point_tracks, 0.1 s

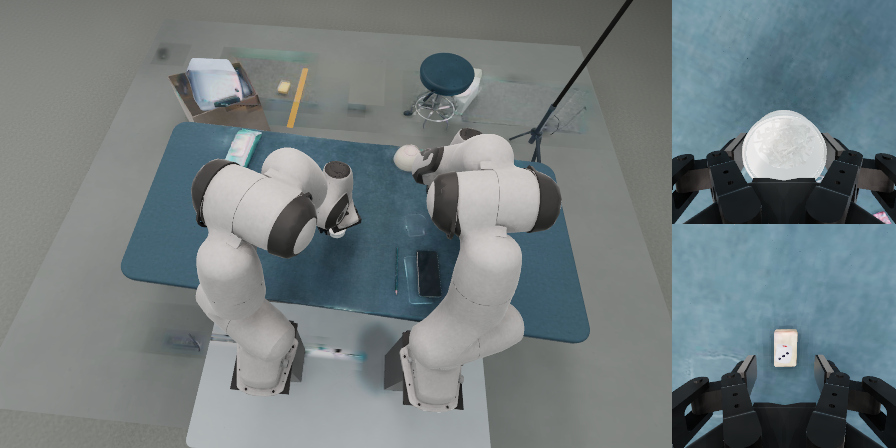R 371 -90 1289, -1 47 88, 99 -11 6, 50. L 3 15 1249, 0 49 87, -91 35 -20, 60. Camera 1168, 1 -46 -89
0: (450.6, 178.9, 1.183)
1: (431.3, 199.4, 1.287)
2: (450.6, 197.4, 1.291)
10: (337.2, 210.1, 1.144)
11: (326.2, 232.4, 1.241)
12: (347.5, 224.2, 1.257)

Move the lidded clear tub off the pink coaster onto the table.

0: (450.7, 179.0, 1.180)
1: (431.3, 199.5, 1.284)
2: (450.6, 197.5, 1.289)
10: (347.2, 221.1, 1.129)
11: (340.6, 240.2, 1.231)
12: (351.3, 236.0, 1.239)
